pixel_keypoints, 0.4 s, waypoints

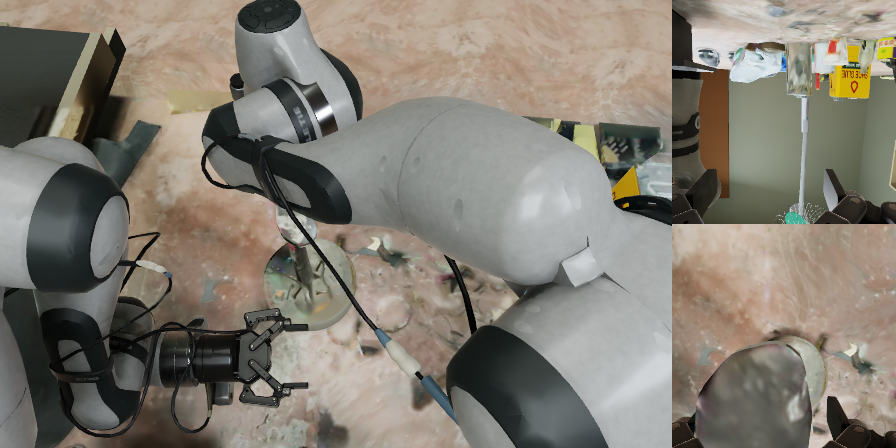R -80 -76 883, -2 43 90, 97 -20 12, 89. L -43 210 842, 100 -3 1, -3 -89 45, 89. Camera 1084, 0 -42 -91

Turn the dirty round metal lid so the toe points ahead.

R469351515441417518504409509 L399699500473644501473751499
